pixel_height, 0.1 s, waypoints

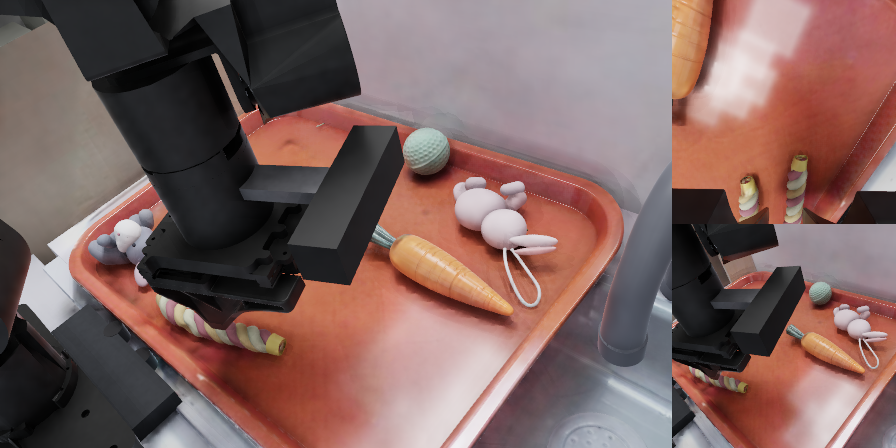R -157 305 283, 2 100 1, -37 1 -93, 29. Camera 347, -16 66 74, 97 24 0

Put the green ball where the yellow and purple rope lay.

R243191107493465468501
